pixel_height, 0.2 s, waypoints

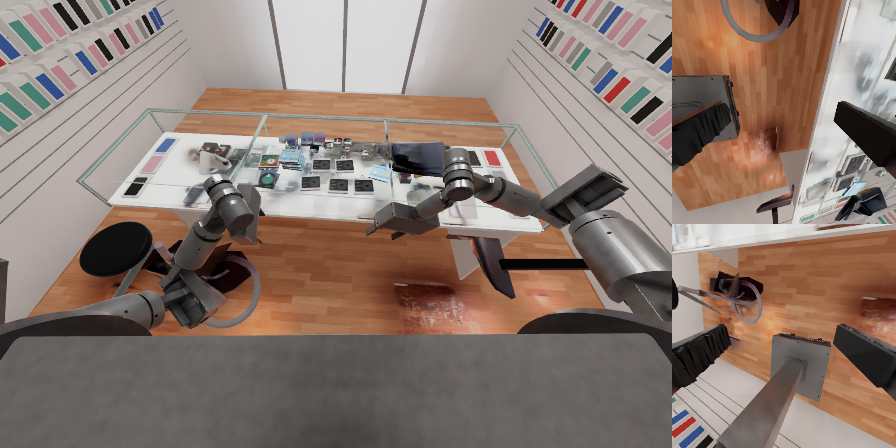R 156 651 402, -42 89 17, 91 41 8, 96. L -263 665 435, 0 97 26, 0 -26 97, 96. Base. Head 0 56. Camera 768, 0 83 56, 100 0 0

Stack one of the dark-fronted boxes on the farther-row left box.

R382234118501500500500 L260228103500501500499 B519503500
